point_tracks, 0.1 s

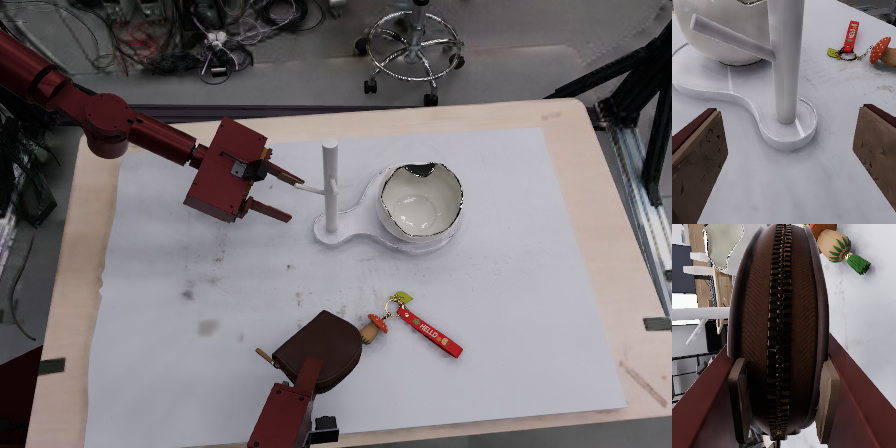R -31 191 601, 28 -58 76, -6 78 62, 18. L -75 -40 746, 87 40 29, -27 87 -41, 56. Camera 736, 1 -43 -90
0: (276.6, 465.8, 0.509)
1: (312.1, 365.0, 0.589)
2: (311.3, 382.5, 0.613)
10: (216.9, 165.1, 0.711)
11: (280.8, 219.5, 0.730)
12: (295.8, 178.4, 0.761)

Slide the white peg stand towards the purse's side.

0: (283.4, 473.5, 0.509)
1: (314.7, 372.5, 0.591)
2: (313.2, 382.7, 0.607)
10: (216.6, 164.9, 0.708)
11: (280.7, 219.8, 0.727)
12: (295.8, 177.9, 0.759)
